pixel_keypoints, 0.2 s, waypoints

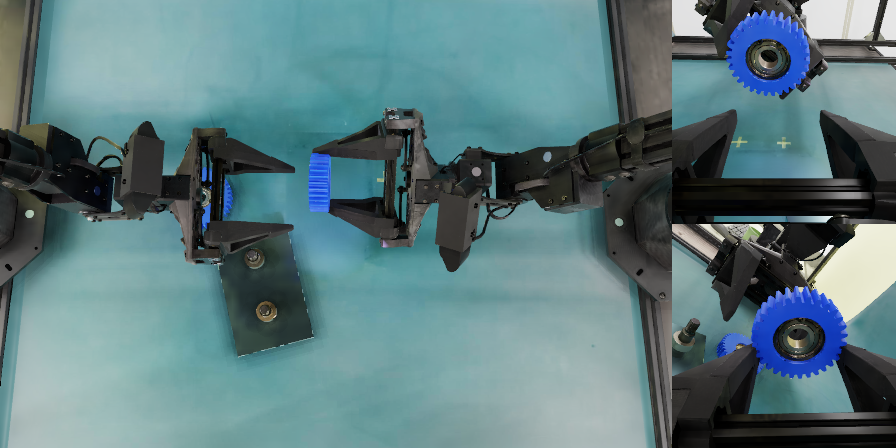R -9 -52 667, -100 -2 2, 1 -90 -44, 54. L -66 -30 684, 100 2 7, 0 97 -23, 62. Camera 805, 3 -22 -98

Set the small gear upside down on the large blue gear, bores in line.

R602444512497464496496423522 L342463497447522491450412492
